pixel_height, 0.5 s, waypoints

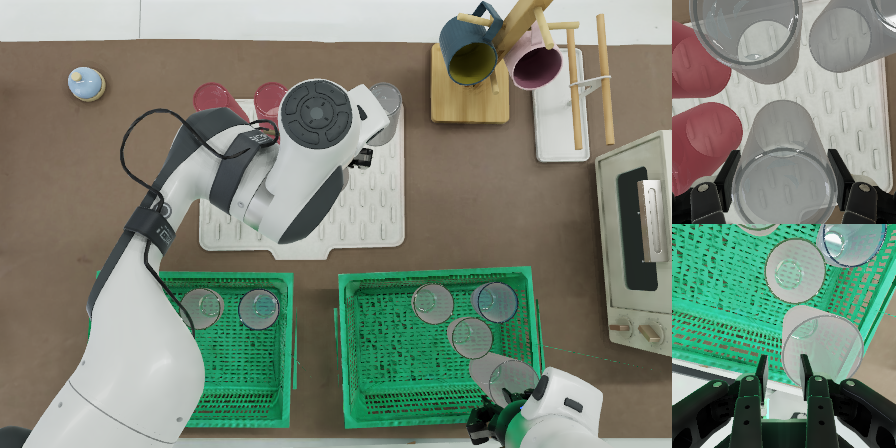R 263 711 -200, 7 100 2, 94 -7 34, 31. L -2 749 196, 3 99 13, 98 -1 -18, 69. Camera 879, 2 99 11, 100 -2 0

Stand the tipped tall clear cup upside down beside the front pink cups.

R497401168501499500501 L328157132501500501460
